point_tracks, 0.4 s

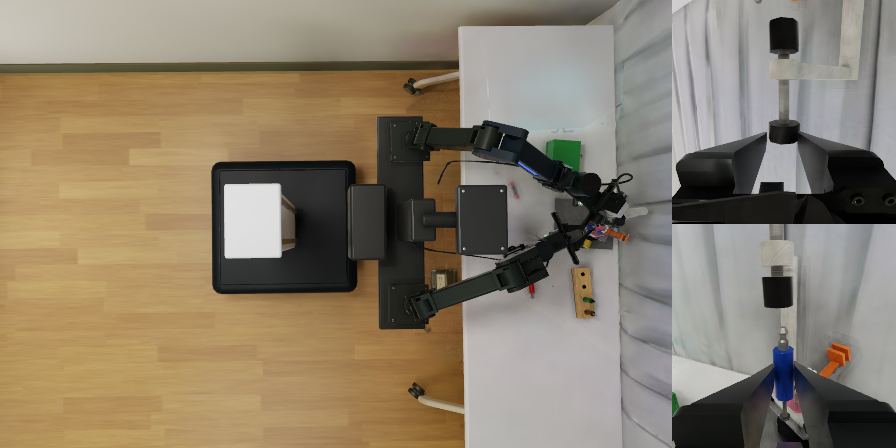R 762 12 1860, 91 -41 -2, 41 91 0, 17. L 784 -9 1712, 80 57 18, 58 -81 2, 30. Camera 1983, 2 -2 -100
0: (552.2, 244.3, 1.863)
1: (586.3, 222.3, 1.860)
2: (591.3, 233.4, 1.860)
10: (587.4, 195.7, 1.691)
11: (623.9, 213.6, 1.713)
12: (613.6, 228.2, 1.712)

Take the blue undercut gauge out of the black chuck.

0: (546.4, 258.0, 1.848)
1: (582.5, 240.7, 1.850)
2: (584.6, 247.4, 1.853)
10: (587.4, 195.7, 1.691)
11: (622.4, 215.6, 1.713)
12: (615.0, 226.2, 1.712)
